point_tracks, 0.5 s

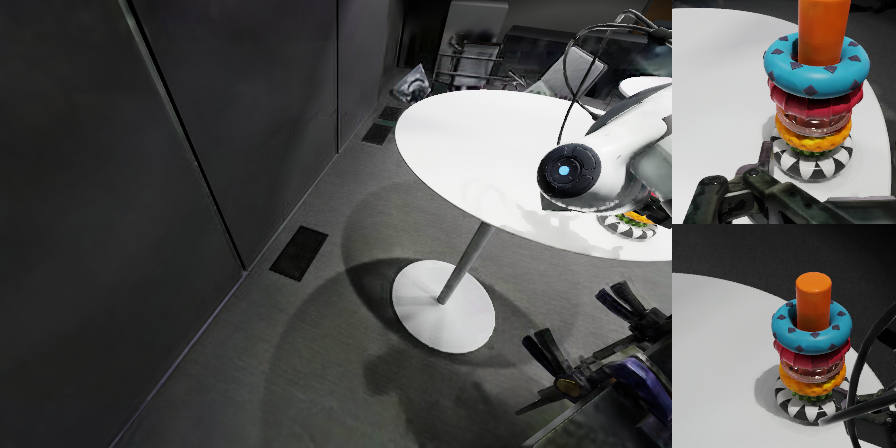R 583 -50 518, 85 5 52, 36 68 -64, 88. Camera 452, 0 -68 -73
0: (618.3, 191.5, 0.455)
1: (608.3, 182.2, 0.553)
2: (669.1, 216.6, 0.483)

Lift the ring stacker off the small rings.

0: (616.0, 188.6, 0.458)
1: (607.1, 178.1, 0.554)
2: (667.0, 212.3, 0.486)
